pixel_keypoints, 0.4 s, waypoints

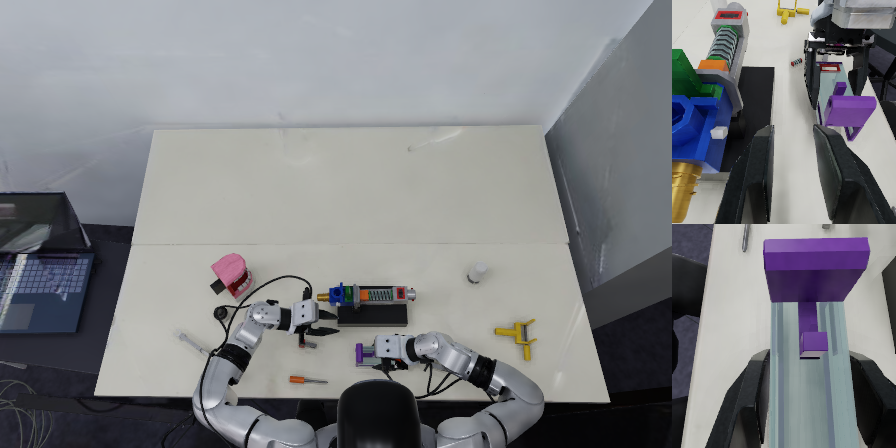R 93 307 1076, -70 33 64, 0 -89 45, 40. L -5 226 1038, 93 18 32, 0 88 -48, 23. Camera 1138, -1 -45 -89

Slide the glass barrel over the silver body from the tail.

R624648488577674485576661470 L448658450501679453501654450
